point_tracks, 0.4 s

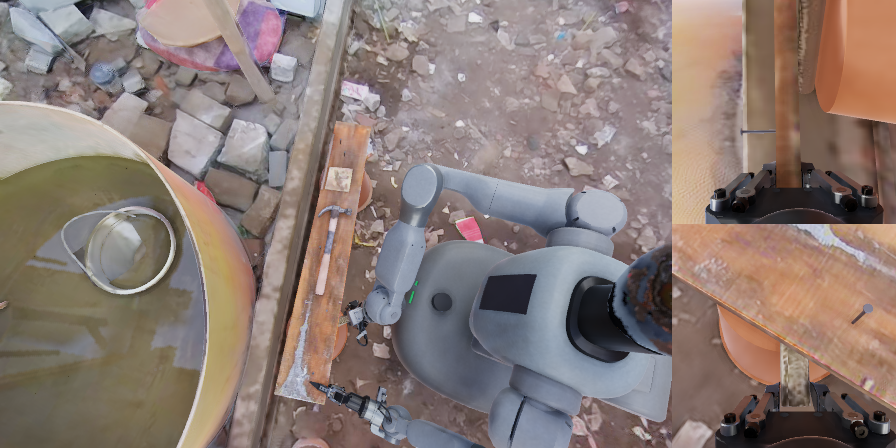R 39 334 1192, -32 36 88, -38 -89 23, 28. L -76 525 1112, -92 -37 11, 0 27 96, 19. Camera 1422, 0 -25 -97
0: (359.9, 314.1, 1.087)
1: (349.6, 325.0, 1.186)
2: (344.3, 311.9, 1.197)
10: (346.6, 398.4, 1.099)
11: (313.4, 381.8, 1.131)
12: (312.6, 383.9, 1.094)

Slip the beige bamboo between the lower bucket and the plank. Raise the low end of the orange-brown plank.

0: (359.8, 314.1, 1.087)
1: (347.9, 321.1, 1.190)
2: (345.7, 315.7, 1.194)
10: (347.4, 397.6, 1.113)
11: (314.5, 381.6, 1.137)
12: (314.0, 382.8, 1.117)
